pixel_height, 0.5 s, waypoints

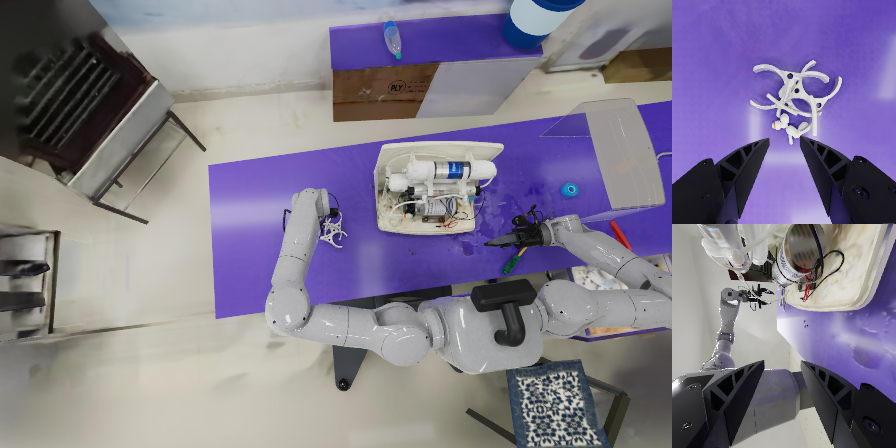R 537 1064 167, -97 21 -13, 20 98 3, 46. L -71 1121 257, 0 100 0, 15 0 -99, 49. Camera 1381, 0 98 22, 100 0 0

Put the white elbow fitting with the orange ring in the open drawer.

R490245317500500500499 L318222250500483500493
